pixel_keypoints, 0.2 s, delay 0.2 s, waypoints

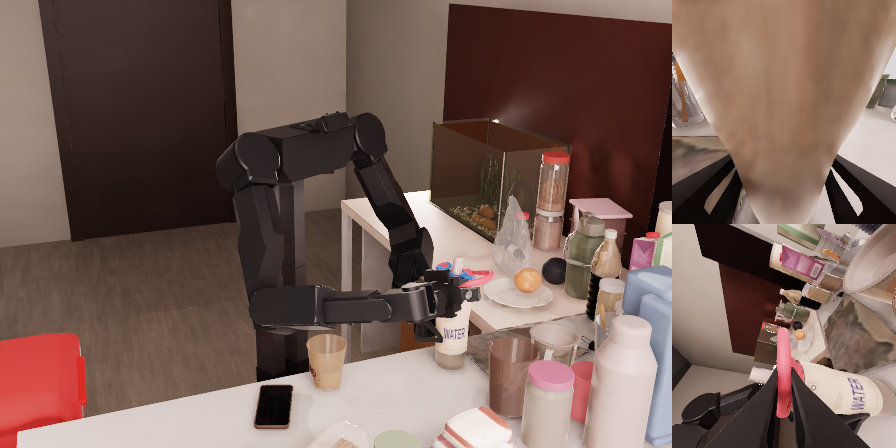R 280 132 1538, 72 -17 67, 17 98 7, 13. L 278 261 1661, 46 31 -83, -89 16 -44, 76. Base. Camera 896, 0 -94 -34

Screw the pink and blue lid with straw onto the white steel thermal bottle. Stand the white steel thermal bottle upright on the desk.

R592616503626589504627602503 L588633500601671501631657499 B500500500
